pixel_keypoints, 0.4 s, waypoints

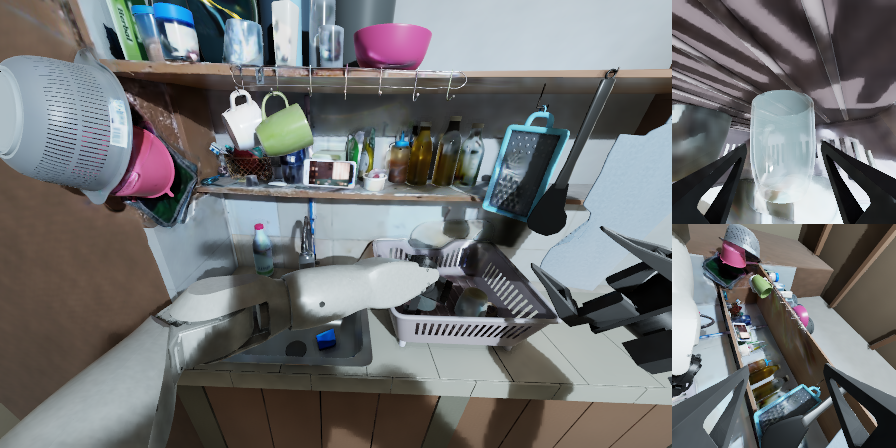R 327 42 329, -68 -69 23, 44 -64 -62, 89. L 277 198 730, 38 41 83, -82 -27 51, 89. Base. Camera 742, 1 -90 -44

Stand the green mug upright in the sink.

R819647500696575500780508500 L589555431572563445613585433 B500500500
